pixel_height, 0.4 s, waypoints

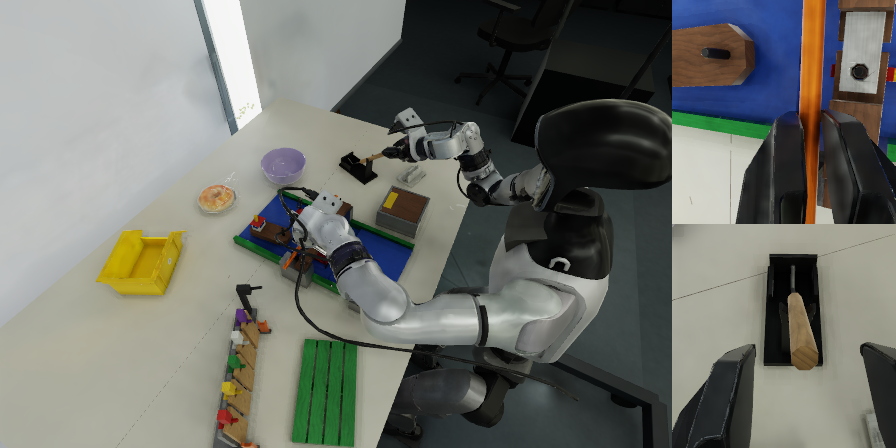R 143 549 714, -55 53 64, 75 -1 66, 42. L -64 587 453, -12 86 50, 83 36 -42, 8. Camera 701, 0 77 64, 100 0 0

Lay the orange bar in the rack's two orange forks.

R391149152500500500499 L297303126514473540492
